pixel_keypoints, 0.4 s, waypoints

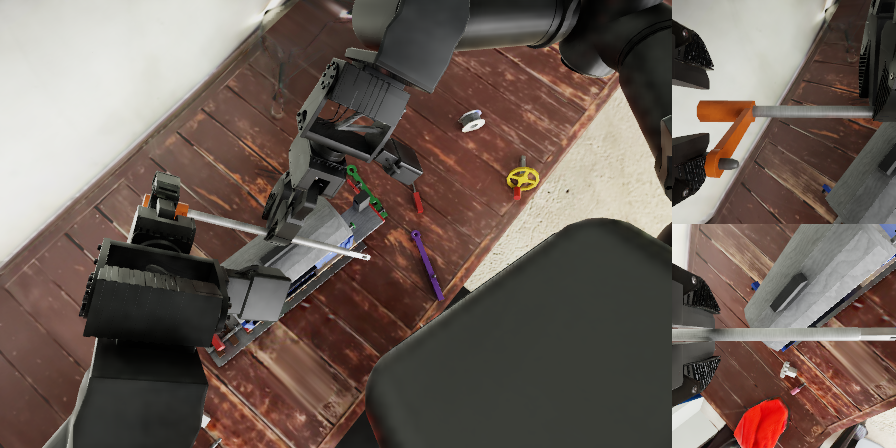R -93 6 641, -50 61 61, 14 75 -64, 12. L -228 -16 548, -37 -32 87, -35 92 19, 40. Camera 953, 0 -27 -96

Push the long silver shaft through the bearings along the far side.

R475422500437498494438513506 L323523551315507541328439540
